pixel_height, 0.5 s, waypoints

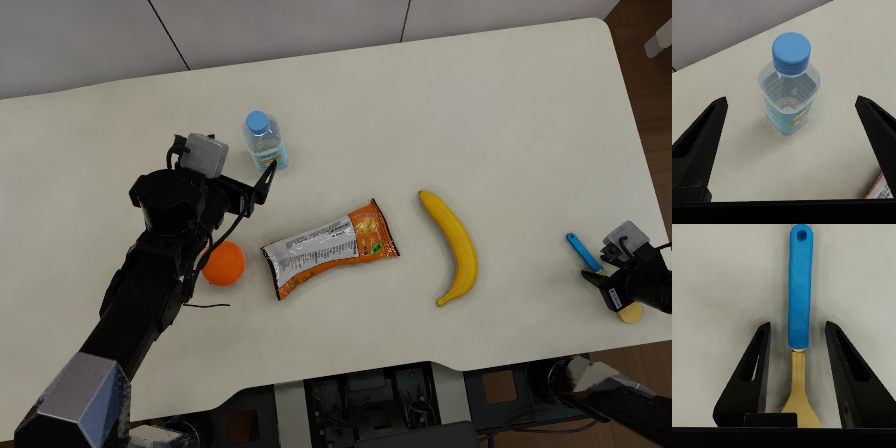R 437 825 95, -25 89 37, 82 -1 58, 42. L -136 668 236, 33 46 82, 93 0 -38, 96. Camera 840, 0 98 20, 100 0 0

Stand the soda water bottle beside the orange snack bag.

R611272040499508501507 L249149145500500500501
